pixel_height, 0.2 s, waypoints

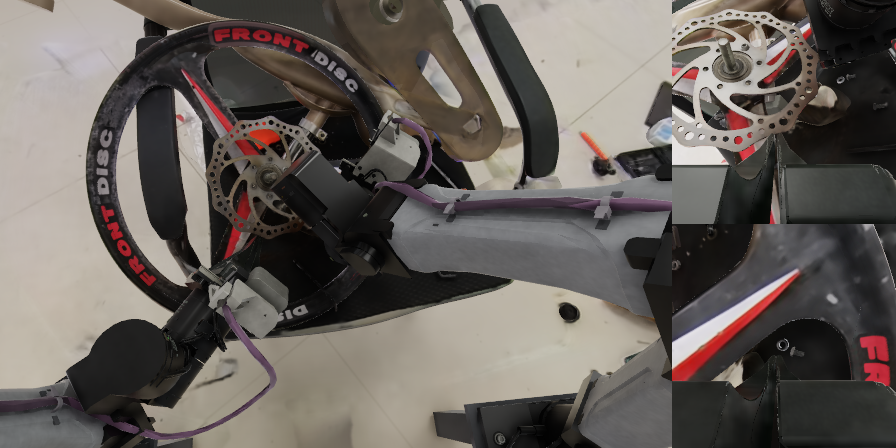R 41 530 287, 12 63 77, 89 28 -36, 0. L -80 460 186, 51 5 86, 73 51 -46, 2. Camera 1044, 4 90 42, 100 -5 0

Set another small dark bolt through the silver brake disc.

R349214495497499495501 L255244584500500500501
